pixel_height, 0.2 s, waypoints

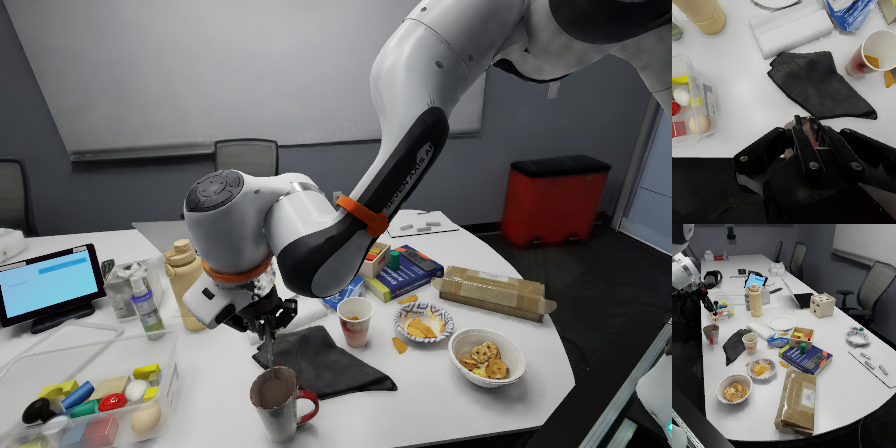R -160 431 470, -4 94 35, 100 2 7, 19. Camera 630, -3 42 91, 100 7 0

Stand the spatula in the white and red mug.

R270340219532504500481
